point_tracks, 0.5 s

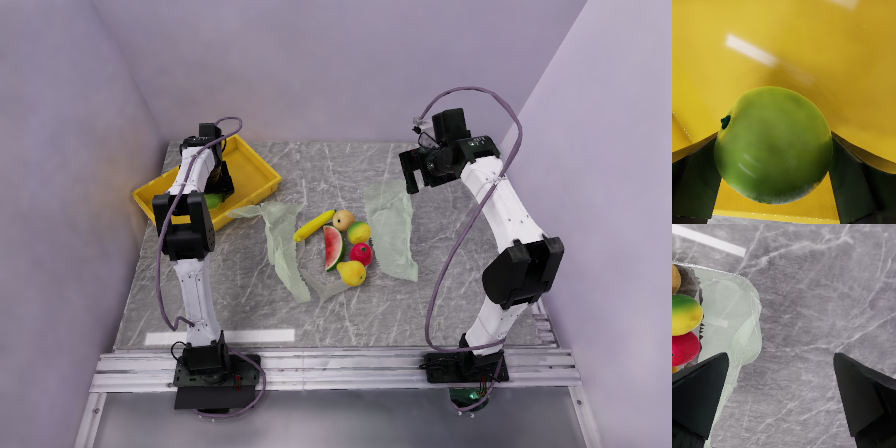R 230 -108 945, -18 -2 98, 93 -32 16, 86. L -383 -75 1089, -39 29 87, 87 -20 45, 79. Camera 970, 4 -51 -86
0: (446.6, 177.3, 0.827)
1: (406.1, 188.6, 0.937)
2: (442.7, 176.4, 0.954)
10: (211.6, 183.2, 0.984)
11: (224.6, 196.2, 1.111)
12: (190.7, 201.7, 1.067)

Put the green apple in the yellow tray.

0: (446.6, 177.2, 0.827)
1: (406.1, 188.6, 0.937)
2: (442.7, 176.4, 0.954)
10: (211.6, 182.6, 0.982)
11: (225.8, 195.5, 1.111)
12: (189.3, 201.4, 1.063)
